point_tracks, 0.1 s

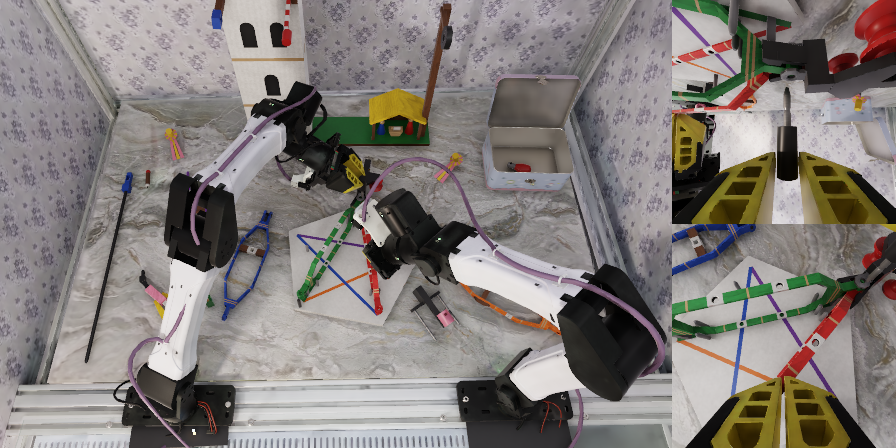R 72 48 954, -41 5 91, 68 -65 34, 0. L 45 -90 993, 81 44 39, 22 -85 48, 15. Camera 953, -2 -49 -87
0: (406.4, 248.1, 0.845)
1: (369.8, 252.1, 0.951)
2: (376.5, 245.2, 0.957)
10: (309.1, 149.9, 0.946)
11: (360.1, 172.6, 1.002)
12: (356.7, 186.5, 0.985)

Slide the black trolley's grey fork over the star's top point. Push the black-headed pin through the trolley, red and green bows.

10: (308.2, 150.5, 0.948)
11: (358.2, 175.5, 1.002)
12: (356.3, 183.6, 0.993)
